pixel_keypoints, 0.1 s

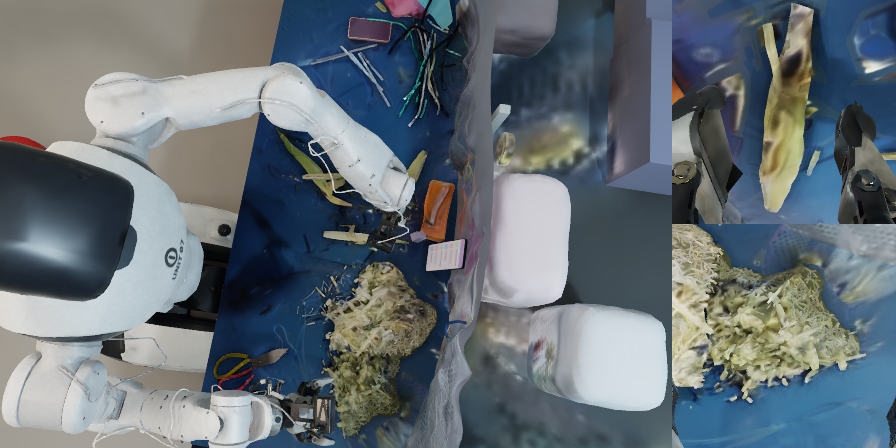R -4 409 1029, 82 13 55, -2 98 -21, 120. L 151 -30 1287, 12 23 96, -92 -35 20, 56. Camera 1315, 0 -22 -98

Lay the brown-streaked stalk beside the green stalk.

L554467507540477507568493505
